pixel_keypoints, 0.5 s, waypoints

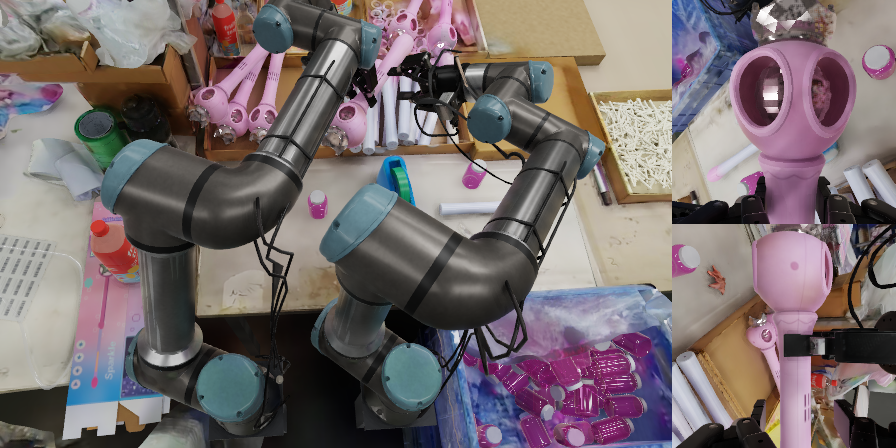R 135 -310 1048, -76 -18 62, -41 -61 -68, 60. L 64 -276 1067, 47 63 62, -73 -12 68, 40. Camera 1146, 3 -44 -90

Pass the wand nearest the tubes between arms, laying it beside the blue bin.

R584291536544310531533271537 L503250498525318486531317511
